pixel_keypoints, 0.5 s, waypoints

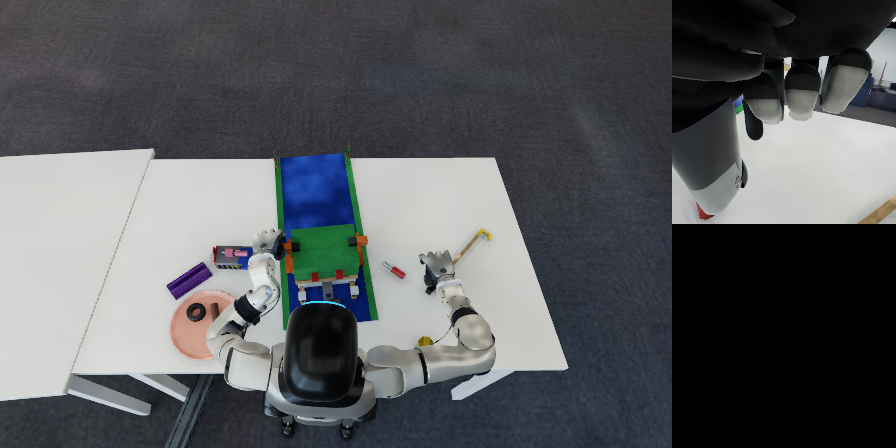R 242 124 1122, -6 32 95, 16 94 -31, 29, tips -12 -77 125, -13 -119 124, -1 -83 78, 13 -85 73, 29 -88 66. L -136 64 1100, 53 21 82, -22 -90 37, 17, tips 22 76 132, 19 106 130, 19 80 82, 32 83 74, 44 86 63. Camera 1119, 2 -51 -86

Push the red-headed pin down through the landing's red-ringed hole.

R603558534576550526570576521t500499500i500501500 L419545482449550481451561487t500500500i500500500
